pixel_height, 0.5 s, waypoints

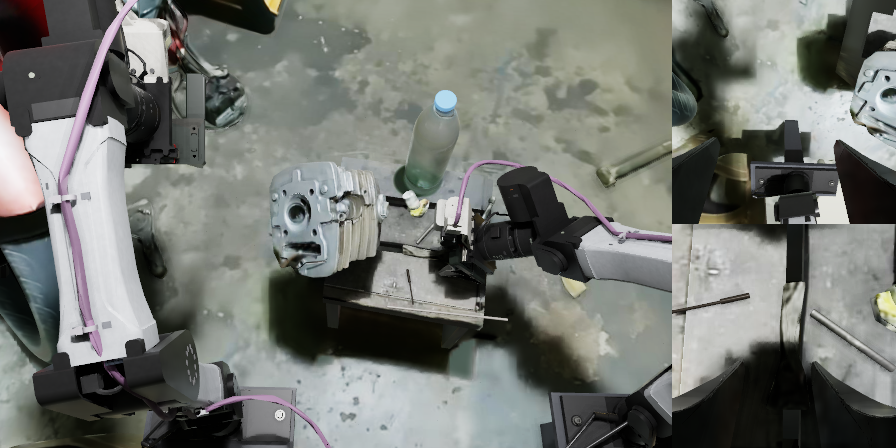R 179 847 323, -77 63 12, 13 -4 99, 50. L -217 570 351, 1 89 45, 100 0 0, 87. Camera 872, 0 91 41, 100 0 0

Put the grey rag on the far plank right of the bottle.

R438254016495501501501 L163156302
